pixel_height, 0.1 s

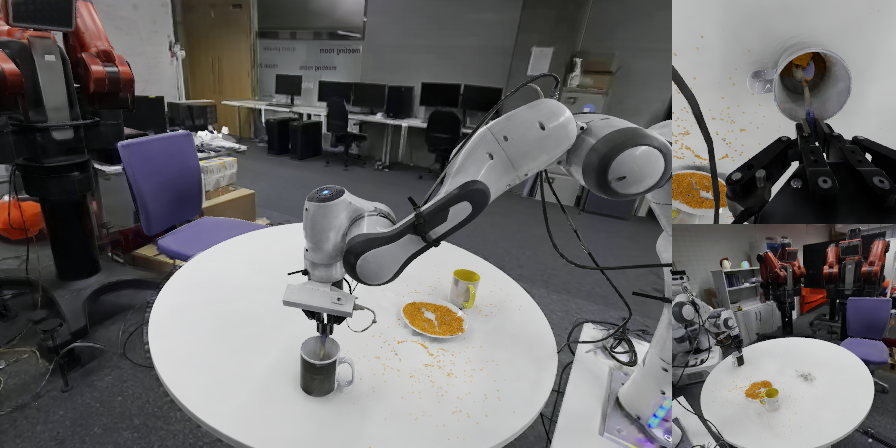R 5 551 710, 4 99 14, -98 1 22, 13. Camera 677, 2 38 92, 100 -5 0

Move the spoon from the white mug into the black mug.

R325326127504500500488
